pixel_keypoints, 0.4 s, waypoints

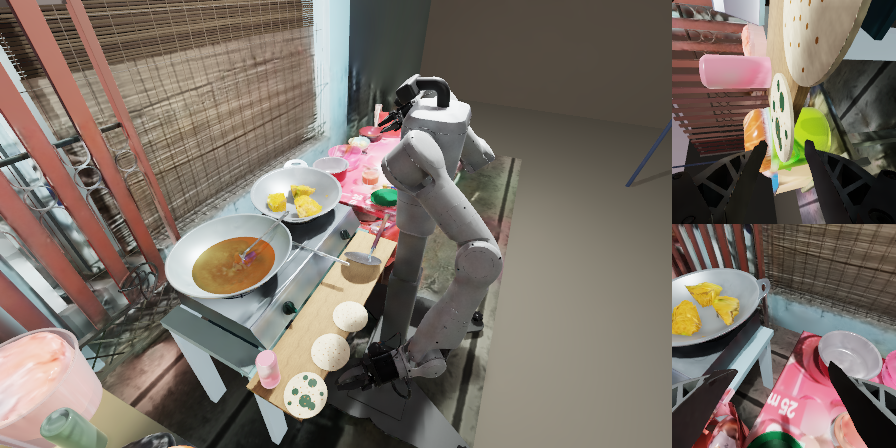R 205 -434 1381, -81 42 40, 5 -63 77, 82. L 10 444 846, -95 32 -1, 24 73 65, 37. Camera 1103, 0 -78 -62

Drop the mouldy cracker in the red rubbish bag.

L534724508496750504491740511
